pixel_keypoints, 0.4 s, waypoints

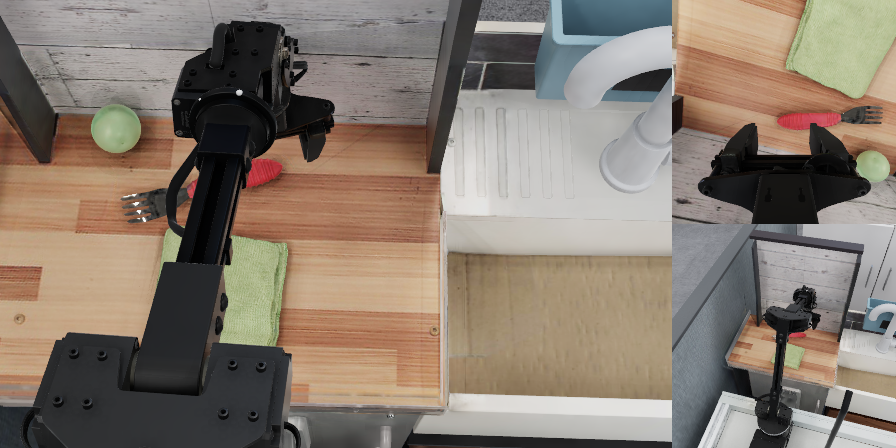R -51 -57 748, -1 31 95, -97 22 -8, 48. Camera 904, 0 -33 -94

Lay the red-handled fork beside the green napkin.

R410288512457355516388433504
